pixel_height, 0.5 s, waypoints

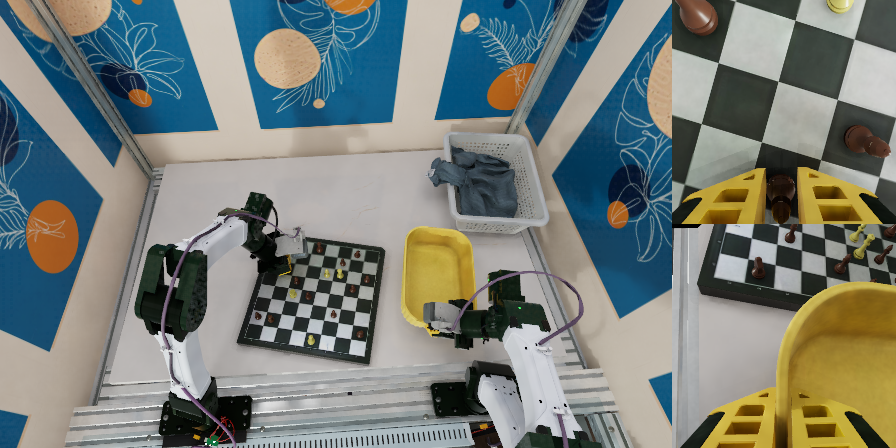R 197 849 292, -71 66 23, 10 -23 97, 5. L -150 911 480, 41 91 4, 12 -1 -99, 13. Camera 954, -2 83 55, 100 2 0

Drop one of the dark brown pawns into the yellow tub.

R431324105500500500495 L286247133513499493487
